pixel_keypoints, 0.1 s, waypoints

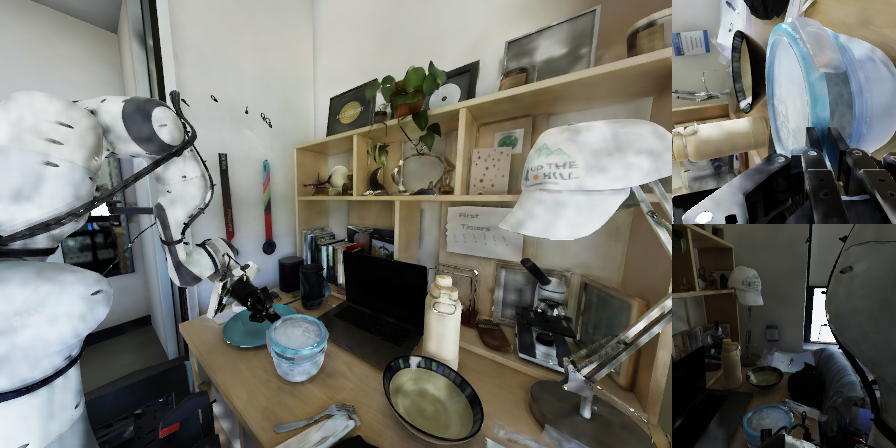R -186 288 643, 81 46 -37, -36 88 30, 12. Camera 483, 0 -99 -13

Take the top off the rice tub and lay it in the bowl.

R414606500440635503439643497
